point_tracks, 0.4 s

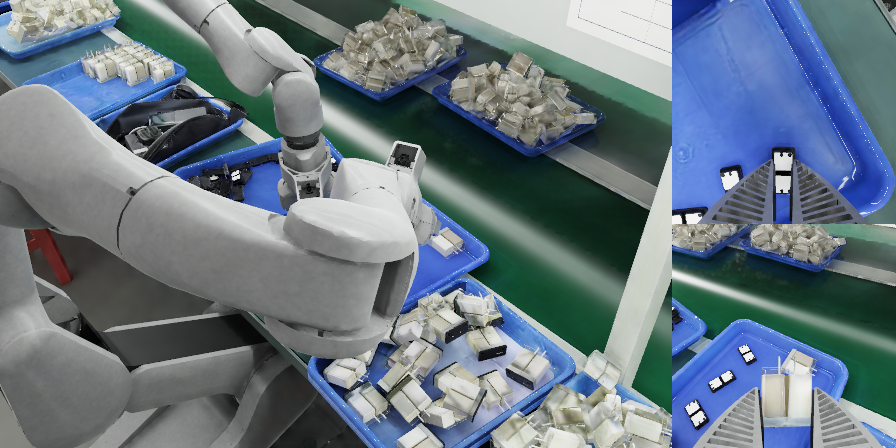R 129 2 1206, 29 10 95, 92 24 -31, 46. L -30 53 1326, 9 77 64, -99 14 -2, 14. Camera 910, -1 -77 -64
0: (401.3, 216.5, 1.092)
1: (397.4, 220.0, 1.216)
2: (436.8, 230.1, 1.196)
10: (311.1, 200.5, 1.250)
11: (309.2, 255.6, 1.326)
12: (328.3, 253.0, 1.327)

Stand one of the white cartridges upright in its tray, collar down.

0: (403.7, 214.8, 1.089)
1: (401.4, 217.1, 1.212)
2: (437.3, 226.0, 1.194)
10: (311.5, 201.2, 1.251)
11: (311.1, 256.0, 1.327)
12: (327.2, 253.8, 1.328)
